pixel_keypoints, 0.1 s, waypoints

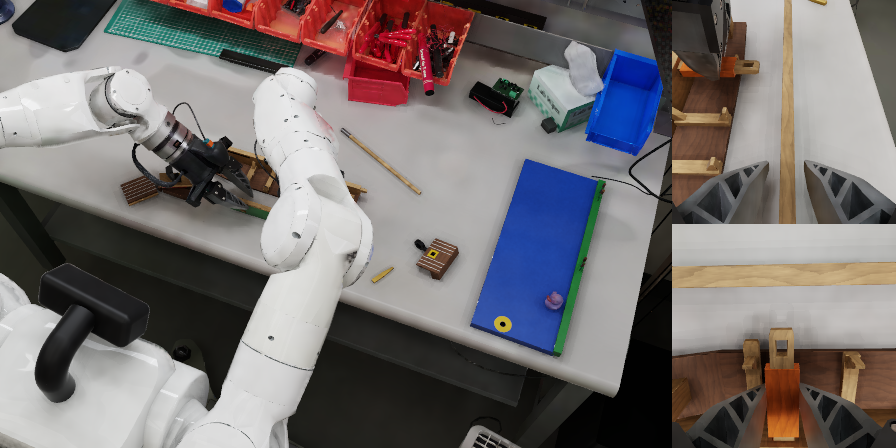R -48 -69 1368, 9 41 91, -94 -27 22, 18. L -171 -45 1349, 67 57 48, -34 81 -48, 21. Camera 1181, 0 -51 -86

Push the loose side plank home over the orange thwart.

R467400500479449501470444498 L363410501406482501416453502
